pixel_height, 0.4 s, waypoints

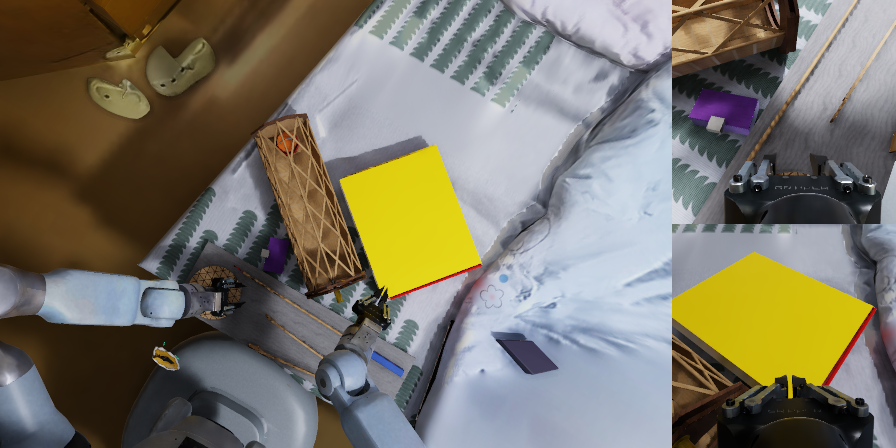R 119 1310 -89, 36 77 52, 84 -3 -55, 6. L -237 1388 -108, 42 91 -1, -2 0 -100, 39. Camera 1460, 0 100 5, 100 0 0

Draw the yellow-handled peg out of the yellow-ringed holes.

R366298186495455501511 L243294072500500500502
